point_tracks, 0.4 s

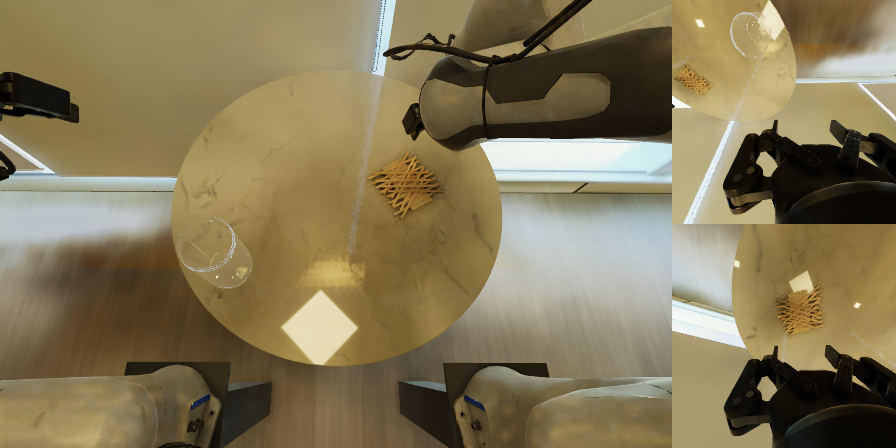R 191 -184 653, -3 21 98, -96 28 -9, 81. L -358 -133 402, -1 -8 100, -100 -3 -1, 88. Camera 718, 0 -40 -92
0: (456.7, 94.4, 0.536)
1: (457.1, 124.0, 0.658)
2: (408.9, 136.9, 0.649)
10: (-85.0, 78.9, 0.282)
11: (-6.2, 112.5, 0.401)
12: (84.2, 115.3, 0.402)

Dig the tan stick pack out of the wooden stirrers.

0: (400.3, 105.3, 0.678)
1: (409.0, 132.4, 0.799)
2: (371.8, 148.2, 0.781)
